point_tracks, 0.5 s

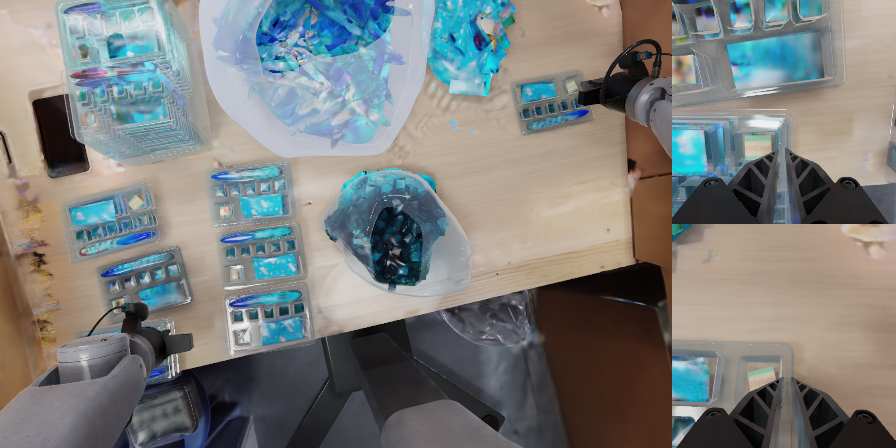R 500 -281 918, -17 -44 88, 97 -22 8, 5. L -300 203 801, -7 6 100, 99 -13 8, 5. Camera 889, 7 -6 -100
0: (630.1, 94.9, 0.812)
1: (580.4, 84.7, 0.917)
2: (591.9, 82.3, 0.919)
10: (139.6, 356.2, 0.682)
11: (171.1, 339.2, 0.802)
12: (156.7, 341.4, 0.800)

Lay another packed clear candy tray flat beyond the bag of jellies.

0: (637.3, 97.5, 0.795)
1: (581.9, 87.6, 0.900)
2: (601.8, 83.5, 0.903)
10: (135.0, 363.3, 0.633)
11: (167.8, 344.4, 0.754)
12: (155.4, 346.3, 0.752)
